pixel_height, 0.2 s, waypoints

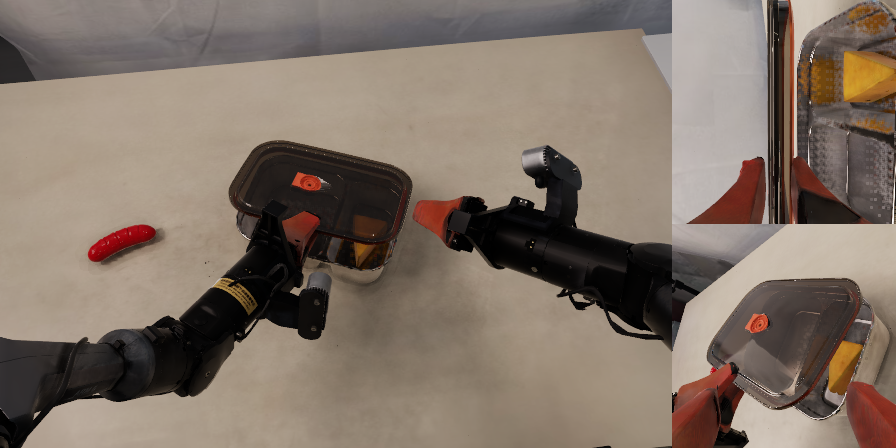R 122 528 317, -67 46 58, 67 71 21, 70. L -34 587 339, 51 28 81, -9 96 -27, 14. Camera 717, 0 86 50, 100 0 0

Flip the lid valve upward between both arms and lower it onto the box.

R447218188500500500501 L307230126503502498486
